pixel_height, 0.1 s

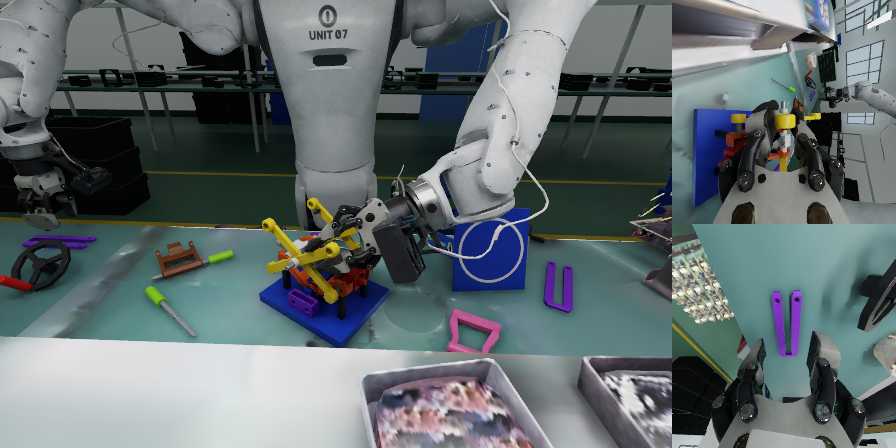R -603 334 613, 0 100 0, -7 0 -100, 59. L -27 253 365, -91 36 -22, -41 -85 33, 15. Camera 394, 0 49 87, 100 0 0

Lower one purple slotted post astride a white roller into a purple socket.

R060221060500500500501 L319254140500501500485
